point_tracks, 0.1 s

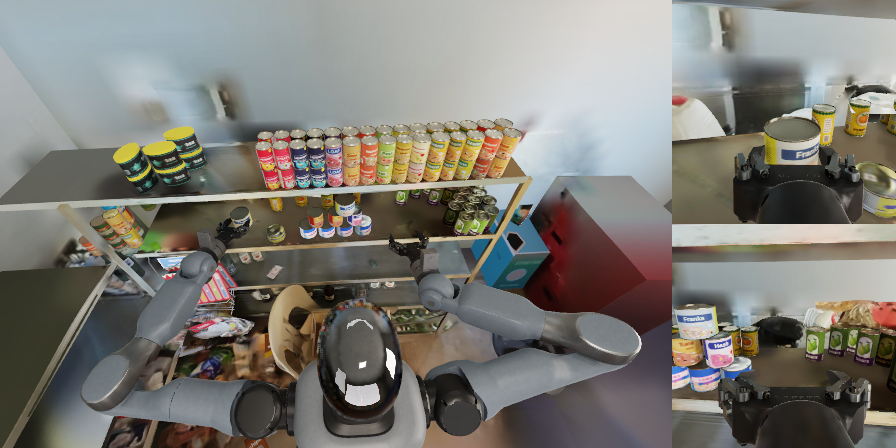R 243 30 1045, -12 -54 83, 99 -12 7, 94. L -382 -20 1157, 19 -52 83, 98 12 -15, 70. Camera 923, -3 -67 -74
0: (414.3, 252.8, 0.945)
1: (387.4, 234.2, 1.041)
2: (418.0, 230.4, 1.049)
10: (226.2, 235.6, 1.057)
11: (251.8, 220.4, 1.150)
12: (230.9, 217.8, 1.164)

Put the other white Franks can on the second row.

0: (414.2, 252.8, 0.945)
1: (387.3, 234.3, 1.041)
2: (418.0, 230.5, 1.049)
10: (236.9, 229.3, 1.035)
11: (263.1, 214.8, 1.123)
12: (245.1, 211.1, 1.140)
